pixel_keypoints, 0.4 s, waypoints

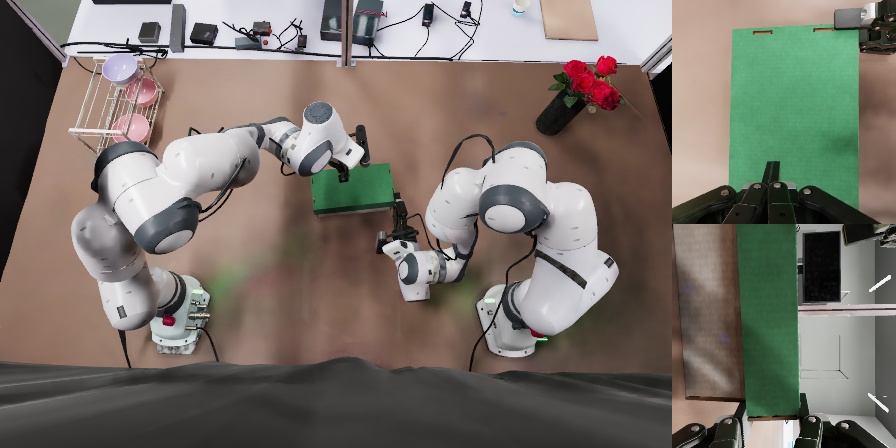R 205 -83 1243, -12 -90 41, -3 -41 -91, 40. L 33 -165 1189, 22 29 93, 11 94 -32, 0. Camera 1219, -1 -32 -95

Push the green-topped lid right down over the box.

R567513496561466479562462507 L502399500510427501510423499
